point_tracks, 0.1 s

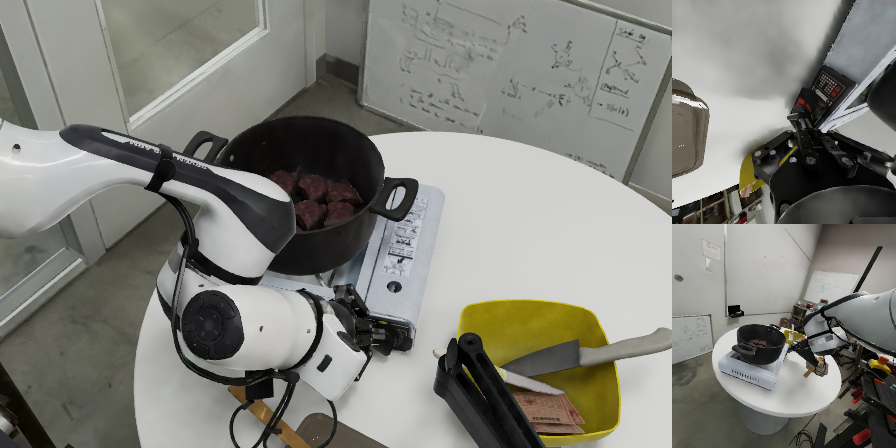R 53 148 1051, 52 15 84, -6 -98 21, 1. Camera 941, 0 -67 -74
0: (328.4, 331.6, 0.949)
1: (376.0, 342.2, 1.048)
2: (374.9, 326.6, 1.053)

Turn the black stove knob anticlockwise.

0: (321.3, 339.4, 0.960)
1: (368.8, 351.0, 1.058)
2: (368.0, 335.9, 1.063)
